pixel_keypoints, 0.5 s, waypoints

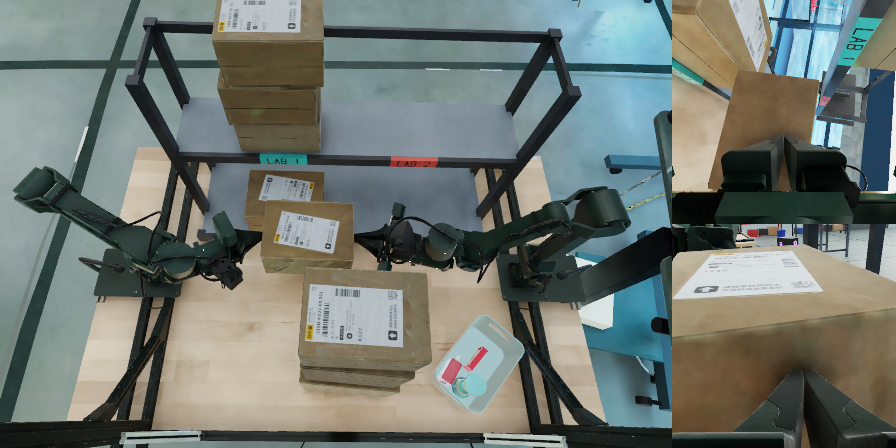R 47 31 897, -96 -21 20, 28 -85 45, 0. L -166 26 886, 85 -35 40, 14 -59 -80, 0. Camera 1028, 3 -43 -90

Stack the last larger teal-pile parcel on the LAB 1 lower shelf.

R574535490518523487520511488 L368544489422509488422517488
